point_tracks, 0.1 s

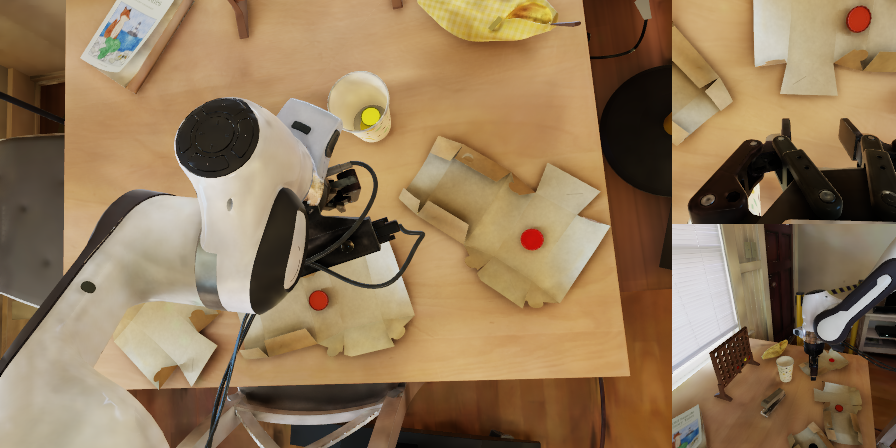R -19 -18 764, 22 15 97, -93 34 16, 50. Camera 848, -24 -12 -96
0: (297.2, 193.3, 0.648)
1: (345.7, 202.1, 0.759)
2: (298.7, 219.6, 0.770)

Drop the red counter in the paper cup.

0: (285.6, 241.3, 0.650)
1: (337.4, 241.0, 0.760)
2: (291.3, 257.6, 0.773)
